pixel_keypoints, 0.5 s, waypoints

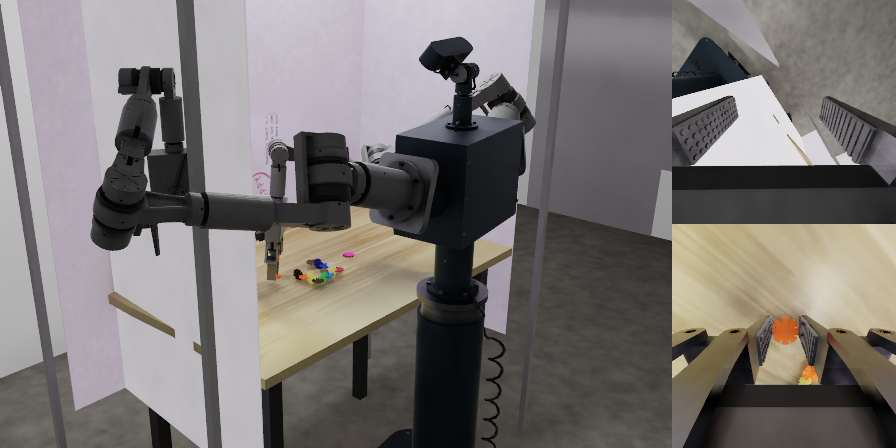R -169 128 1964, -8 94 34, 9 -34 94, 29. L -294 53 1399, 0 94 35, -97 7 -21, 81. Camera 840, 0 -94 -34

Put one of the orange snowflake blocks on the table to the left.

R435538473431606475434597472 L343452500
